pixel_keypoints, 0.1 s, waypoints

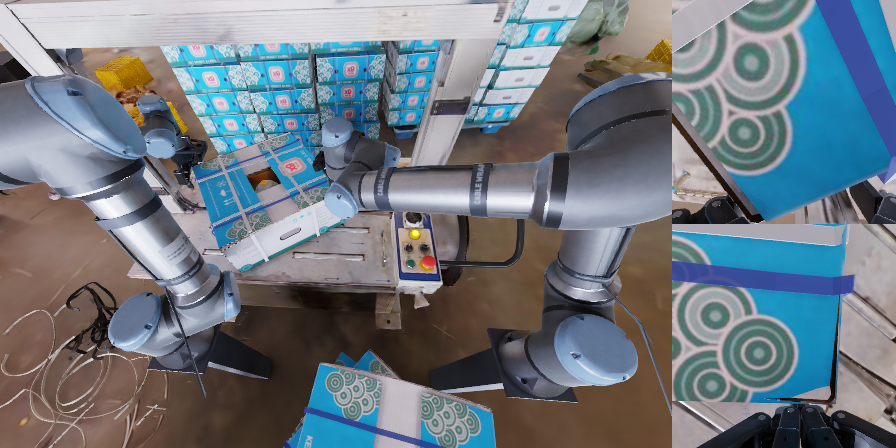R 20 -71 831, 6 49 87, 82 -53 24, 0. L -564 -178 950, -9 56 83, 3 83 -56, 88. Camera 757, -4 -60 -80

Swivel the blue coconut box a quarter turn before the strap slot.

R504436500503471499508467500 L346398495355450496363420496
